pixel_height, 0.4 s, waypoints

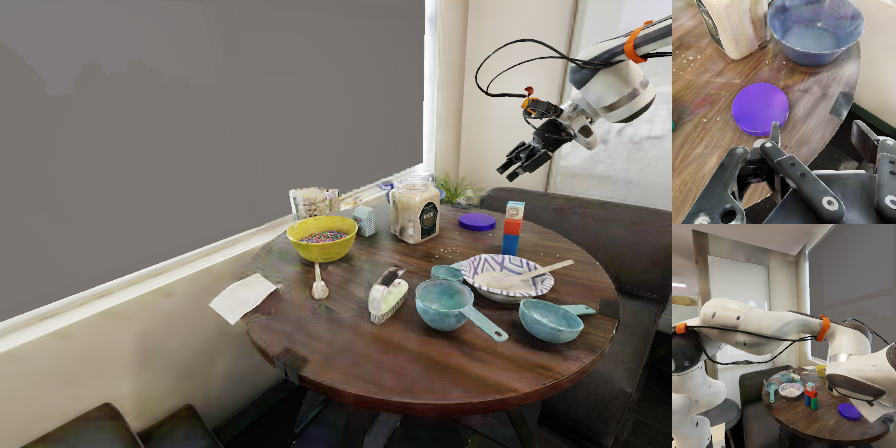R 439 256 884, -73 68 9, 11 -1 99, 70. Camera 374, -3 38 93, 100 9 0

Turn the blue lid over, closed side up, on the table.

R504177111497497502501
